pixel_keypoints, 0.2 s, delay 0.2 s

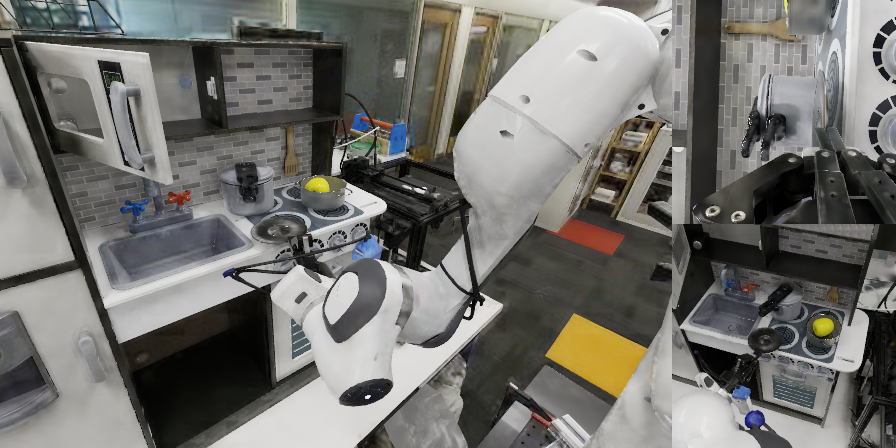R -83 37 694, -34 -48 81, -5 86 50, 3. Camera 909, 4 -88 -48

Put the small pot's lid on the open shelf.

R490550429470491441470502438
